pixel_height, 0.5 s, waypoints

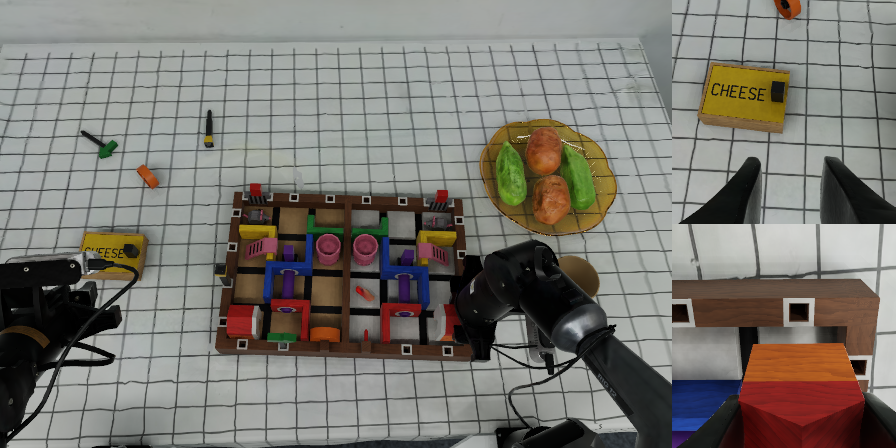R 199 759 196, -7 100 0, -2 0 -100, 45. L -310 631 194, -5 74 67, 100 0 8, 24. Camera 866, 2 91 42, 100 -2 0

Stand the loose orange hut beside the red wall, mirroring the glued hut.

R457325079498500500455 L078294234499500500499
